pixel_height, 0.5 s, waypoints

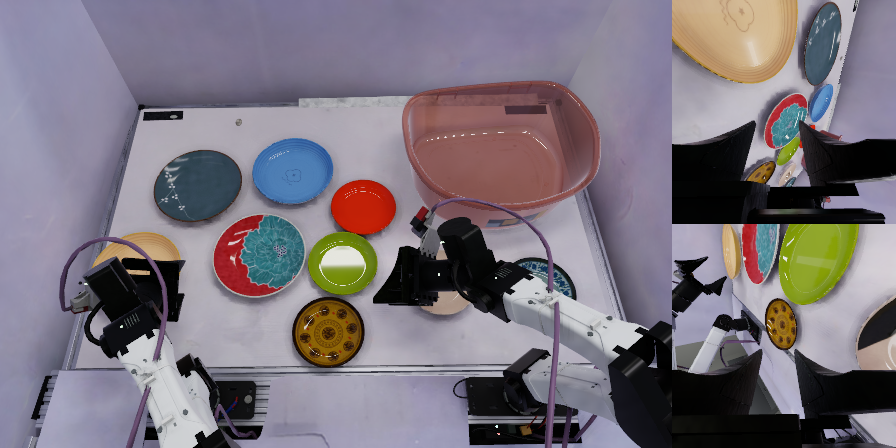R 72 848 338, -80 56 22, 59 78 21, 49. L -340 847 378, -17 69 70, 14 -69 71, 67. Camera 961, -3 86 51, 100 3 0

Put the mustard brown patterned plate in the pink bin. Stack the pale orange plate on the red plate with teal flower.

R381332066459505494494 L143311084498453468497
